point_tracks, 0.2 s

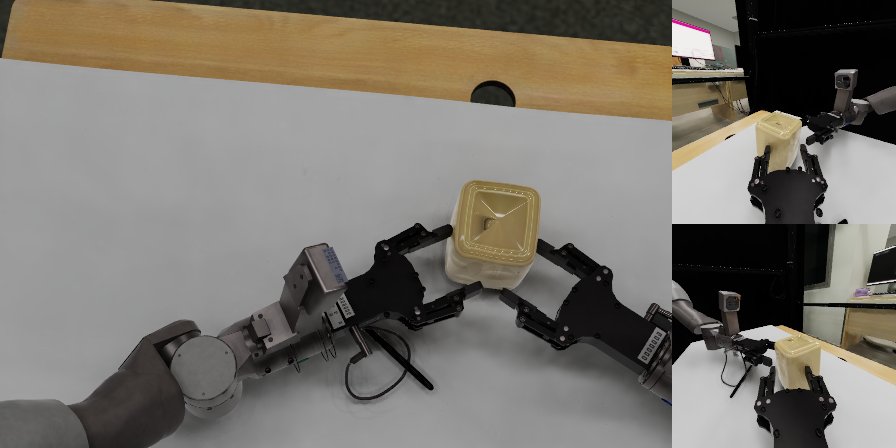R 187 49 1043, -82 -54 21, 58 -76 31, 54. L 114 38 1047, 91 -37 16, 40 85 -35, 56. Camera 1087, 0 -28 -96
0: (638.3, 344.7, 1.018)
1: (509.4, 304.9, 1.032)
2: (549.0, 246.1, 1.055)
10: (340.7, 310.4, 1.028)
11: (471.5, 296.9, 1.034)
12: (436.9, 229.6, 1.060)

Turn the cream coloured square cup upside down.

0: (635.4, 344.6, 1.022)
1: (506.8, 305.4, 1.036)
2: (546.1, 246.7, 1.059)
10: (344.2, 315.4, 1.032)
11: (474.7, 303.5, 1.037)
12: (441.3, 236.5, 1.064)
